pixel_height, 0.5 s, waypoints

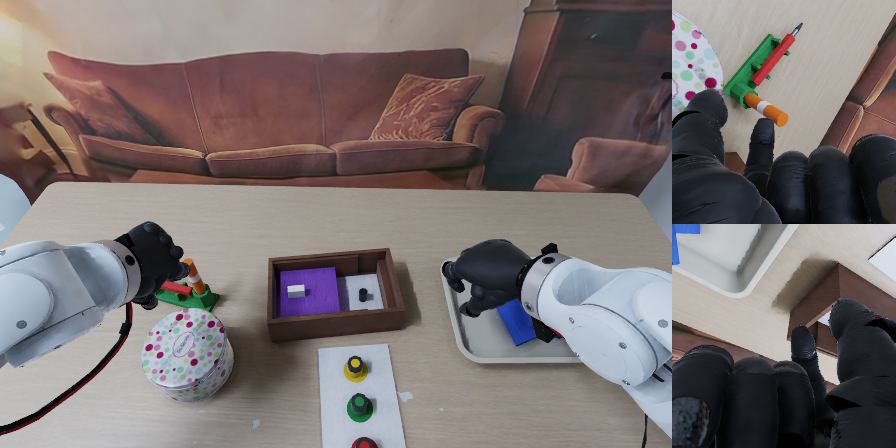R 190 515 328, -48 88 -5, 4 -4 -100, 26, tips 8 -131 189, 6 -165 191, -6 -136 119, 4 -134 105, 26 -135 103. L -284 508 345, -16 99 -3, 26 7 96, 38, tips 10 129 194, 16 178 192, -1 143 106, 14 142 90, 39 133 86. Camera 686, -1 73 69, 100 1 0

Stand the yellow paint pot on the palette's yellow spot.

R539311190501504497503t500500500i500500500 L158288178500500500503t500500500i500500500l500500500
